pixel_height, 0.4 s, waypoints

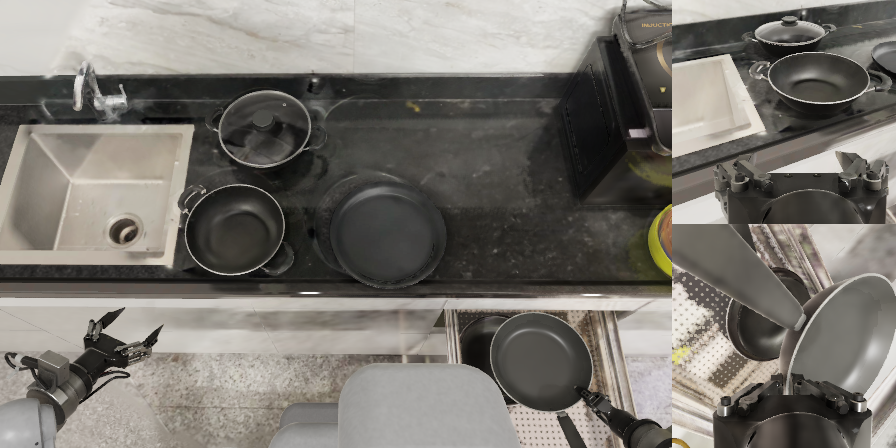R 490 1173 161, -19 80 57, -69 -52 51, 7. L -404 1020 279, 32 58 75, 92 -1 -38, 88. Camera 1555, -2 90 43, 100 2 0

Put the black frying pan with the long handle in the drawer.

R558378234500467501493
